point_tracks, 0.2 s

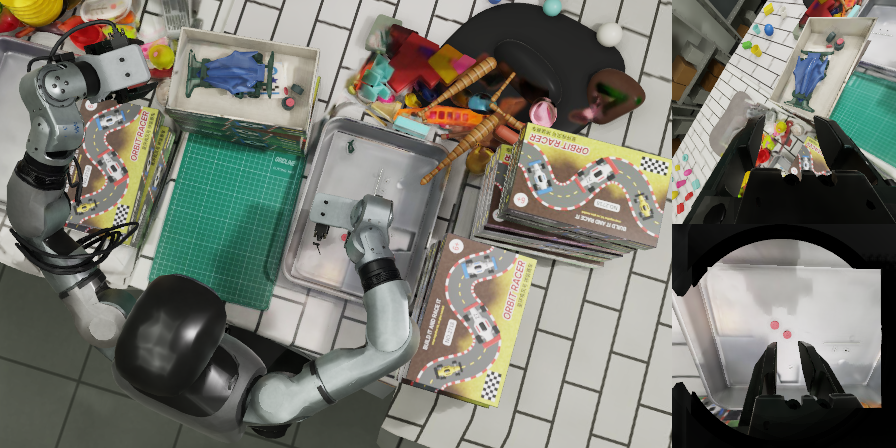R 36 5 1214, -14 10 98, 29 -95 14, 23. L -282 -234 1021, 52 -36 78, 27 93 25, 54. Camera 1256, 0 -14 -99
0: (369.2, 219.1, 1.096)
1: (352.9, 238.4, 1.211)
2: (359.9, 215.1, 1.217)
10: (78.9, 81.0, 0.928)
11: (153.2, 89.9, 1.030)
12: (136.3, 39.9, 1.012)

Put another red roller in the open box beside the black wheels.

0: (369.6, 219.5, 1.105)
1: (353.3, 238.8, 1.220)
2: (360.4, 215.9, 1.226)
10: (78.9, 81.1, 0.928)
11: (153.2, 90.1, 1.030)
12: (136.3, 40.0, 1.012)
